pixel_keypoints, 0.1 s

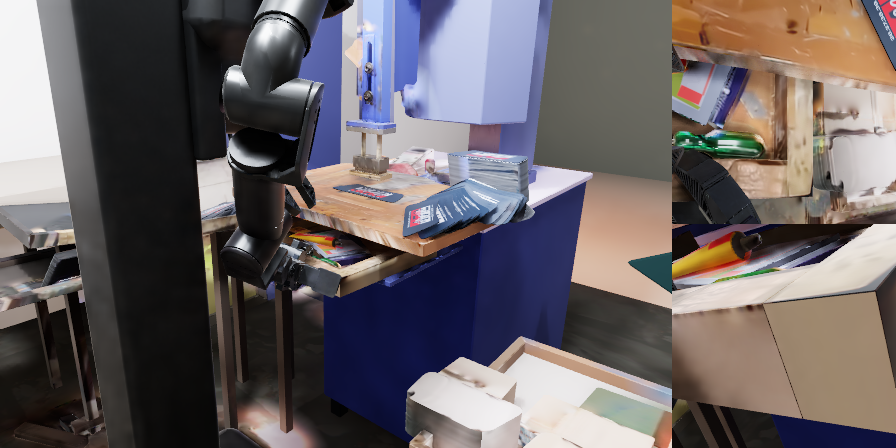R -76 97 1188, 18 11 98, -35 94 -3, 56. L -76 -40 1208, 54 84 -5, -64 37 -67, 44. Camera 362, 0 -95 -31

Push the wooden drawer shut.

R465554521483537519473578519 L436400503452471501473456504
